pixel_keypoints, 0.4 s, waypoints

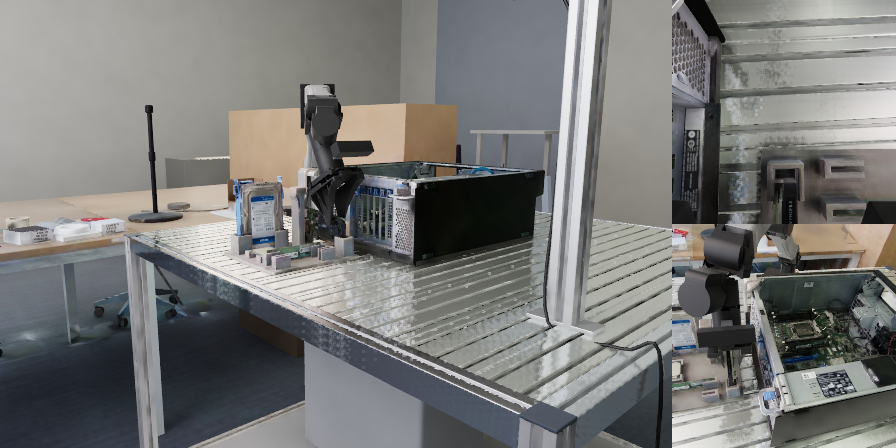R -3 -9 1165, 28 94 -21, -80 11 -59, 32. Camera 283, 0 -98 -18

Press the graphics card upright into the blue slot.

R483420500502493491494495507
